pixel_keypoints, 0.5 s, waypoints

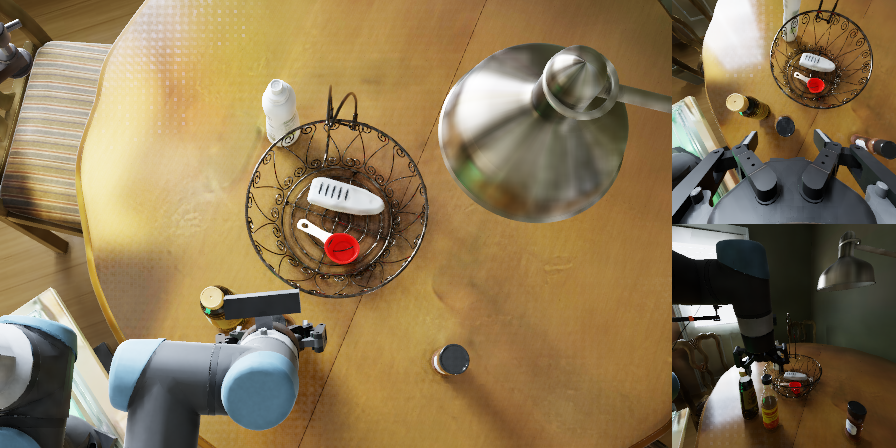R -88 150 1043, -4 -8 100, 100 -9 3, 85. Camera 1282, 0 -24 -97

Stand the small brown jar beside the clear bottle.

R573697524526701520601682521
